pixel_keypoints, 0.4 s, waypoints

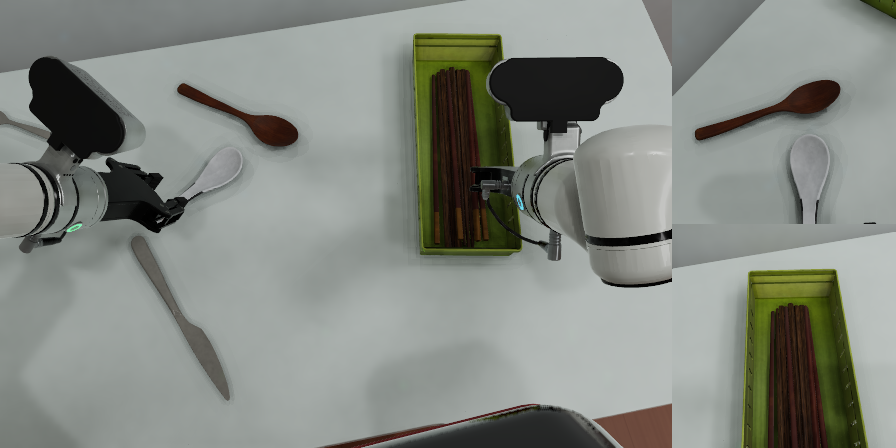R 176 -51 732, 0 -13 99, 100 1 0, 15. L -187 -33 748, 28 -7 96, 73 66 -17, 33. Camera 781, 0 -38 -92

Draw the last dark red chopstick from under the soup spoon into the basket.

R711447481662433484691434484 L239478453331497461294443461
